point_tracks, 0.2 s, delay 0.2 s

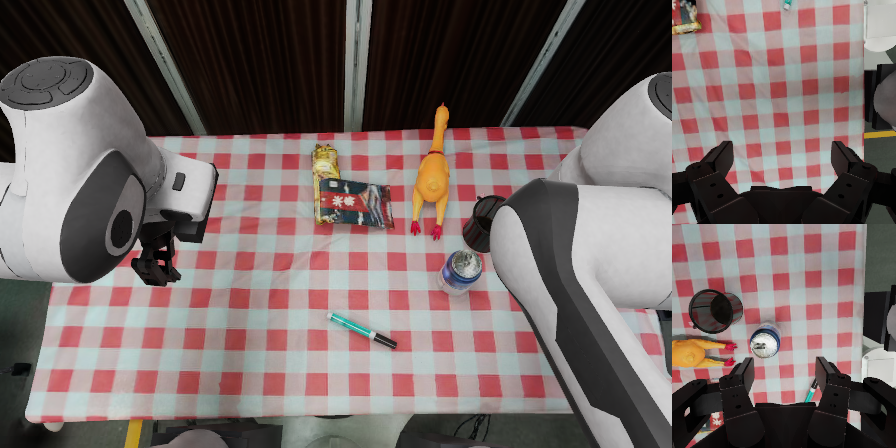R 267 37 626, 2 39 92, -6 92 -39, 55. L -221 31 642, 1 43 90, -10 90 -43, 85. Camera 899, -1 -39 -92
0: (567.3, 215.9, 0.516)
1: (525.1, 226.1, 0.641)
2: (530.6, 276.8, 0.612)
10: (149.0, 206.4, 0.534)
11: (171.5, 280.8, 0.619)
12: (189.9, 213.1, 0.665)

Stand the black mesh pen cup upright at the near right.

0: (551.9, 187.7, 0.589)
1: (517.0, 206.5, 0.711)
2: (521.2, 244.2, 0.685)
